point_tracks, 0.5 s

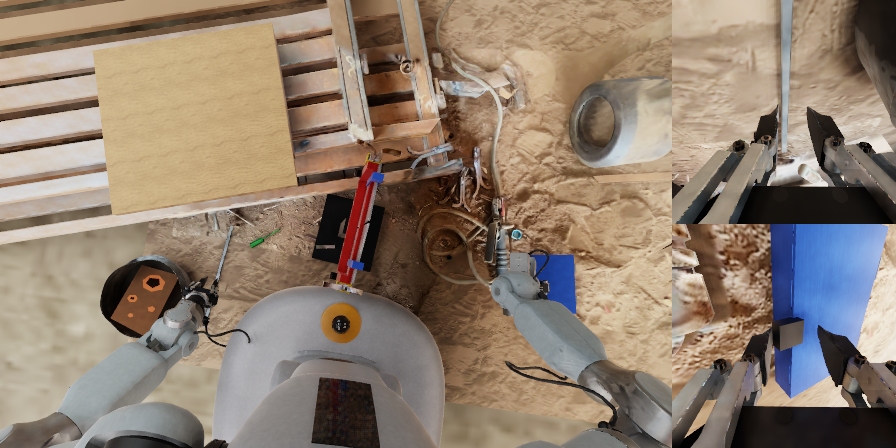R 590 181 1185, 57 8 82, 82 -4 -57, 40. L -362 162 1166, -1 -31 95, -96 -26 -9, 25. Camera 1233, 0 -8 -100
0: (527.9, 287.0, 1.087)
1: (524.0, 284.5, 1.202)
2: (546.3, 285.4, 1.168)
10: (198.7, 299.7, 1.052)
11: (204.2, 277.7, 1.164)
12: (219.6, 281.5, 1.168)

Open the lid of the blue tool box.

0: (538.2, 287.7, 1.050)
1: (531.3, 284.6, 1.167)
2: (555.0, 285.5, 1.134)
10: (198.6, 299.6, 1.052)
11: (204.0, 277.6, 1.164)
12: (219.7, 281.5, 1.168)
